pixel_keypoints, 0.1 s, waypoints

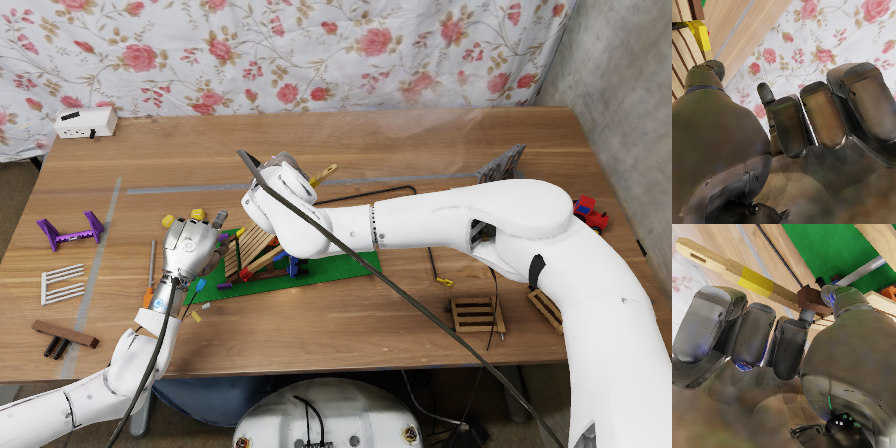R -96 -29 913, 34 45 83, 20 83 -53, 9, tips -39 -156 235, -38 -172 236, -19 -147 138, 2 -149 134, 22 -157 126. L -237 12 939, -4 -25 97, -3 -97 -25, 39, tips -75 144 227, -74 193 227, -35 155 127, -17 158 124, 2 165 116. Camera 896, 0 -56 -83

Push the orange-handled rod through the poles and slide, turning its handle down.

R424434500452473498453485504t500500500i500500500r500500500l500500500 L374534500386486499389531501t500501500i500499500
